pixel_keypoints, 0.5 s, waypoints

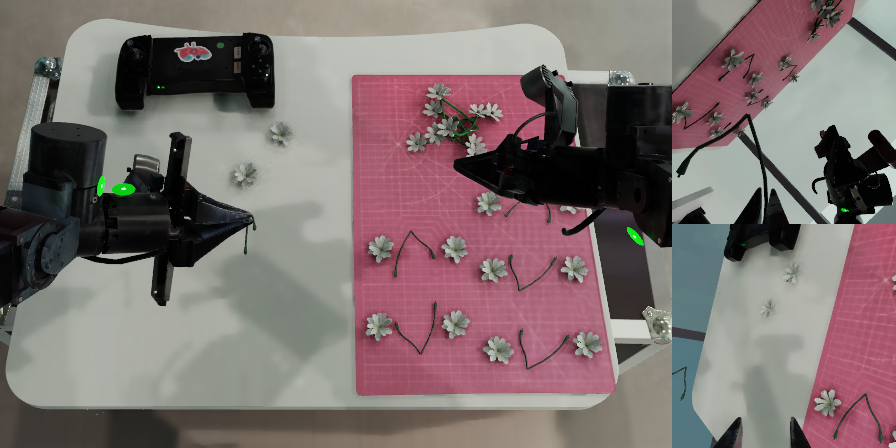R 141 -59 771, -76 -12 64, 63 10 77, 22. L -97 -5 745, 82 -3 58, 20 -92 -34, 3. Camera 845, 1 -42 -91

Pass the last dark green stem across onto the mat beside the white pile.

R677430497553402441562412448 L334449516451390457456416454
